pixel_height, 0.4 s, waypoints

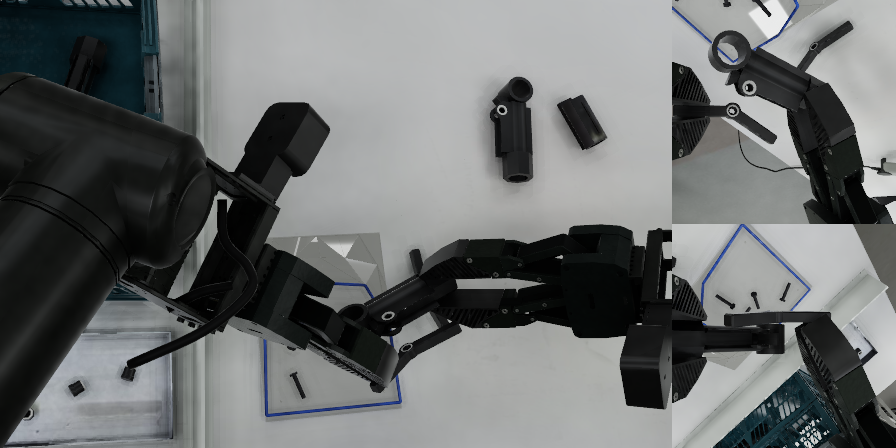R 280 744 172, -77 63 7, -44 -61 66, 30. L 211 715 93, 77 58 -26, 51 -81 -29, 9. Camera 846, 23 93 28, 97 -24 0

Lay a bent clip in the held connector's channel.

R439285101500500500470 L372349138510503516491
